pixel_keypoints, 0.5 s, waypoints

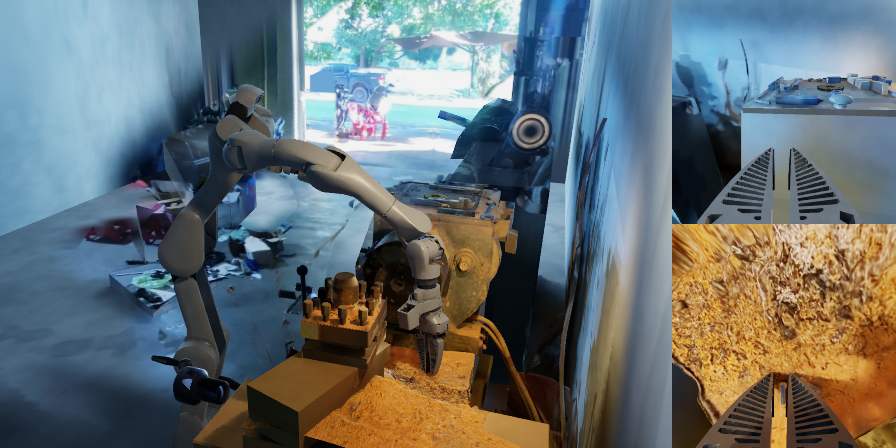R 258 395 1610, 8 97 22, -64 -12 76, 16. L 91 -128 2208, 94 34 2, -11 35 -93, 20. Base. Camera 905, 0 -94 -34

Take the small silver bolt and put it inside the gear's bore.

R593652500600717502592712498 L494433500524450502525448498 B500500500
